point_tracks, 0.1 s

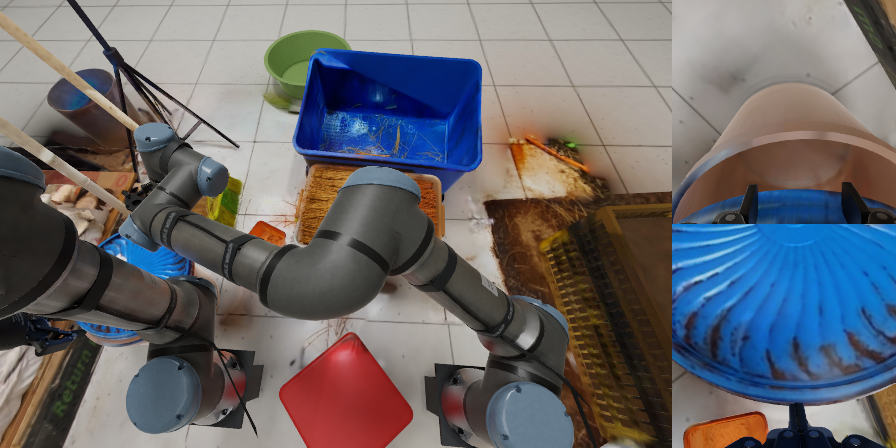R -433 26 787, -20 66 72, -76 -57 31, 0. L -644 249 680, 20 25 95, -76 -57 31, 60. Camera 1015, -3 -45 -89
0: (175.5, 202.8, 0.700)
1: (186.8, 235.1, 0.784)
2: (182.7, 231.0, 0.790)
10: (11.8, 330.5, 0.566)
11: (68.4, 313.9, 0.692)
12: (83.5, 336.2, 0.667)

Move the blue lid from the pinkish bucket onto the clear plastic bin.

0: (183.6, 200.9, 0.698)
1: (193.3, 233.5, 0.781)
2: (189.3, 229.4, 0.787)
10: (24.5, 323.6, 0.573)
11: (79.4, 308.4, 0.699)
12: (93.5, 330.9, 0.673)
